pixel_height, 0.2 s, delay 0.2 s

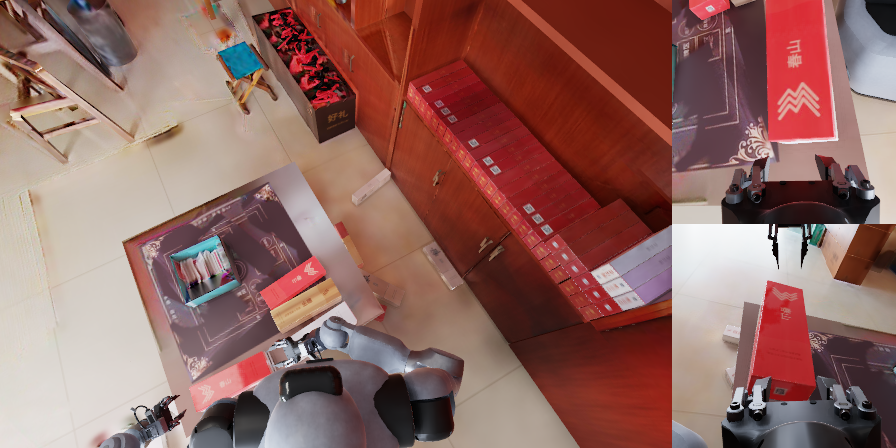R -264 1404 108, -81 55 -21, -43 -29 86, 52. L -563 1400 -39, 13 92 37, 42 29 -86, 53. Camera 1581, -2 91 41, 100 2 0

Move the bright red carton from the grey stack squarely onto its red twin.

R272359138500500500499 L186403142500500500499
